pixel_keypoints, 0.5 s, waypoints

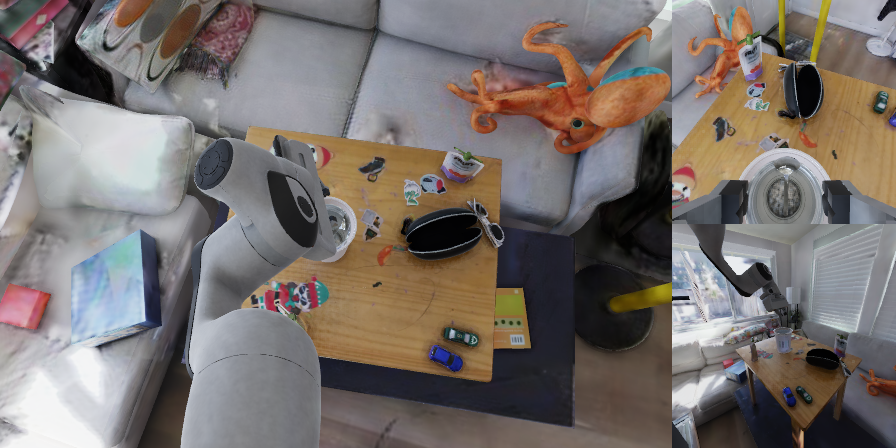R -16 -31 841, 49 16 86, 23 92 -30, 43. Camera 1028, 0 -31 -95

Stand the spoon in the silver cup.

R452453496487449498495502496
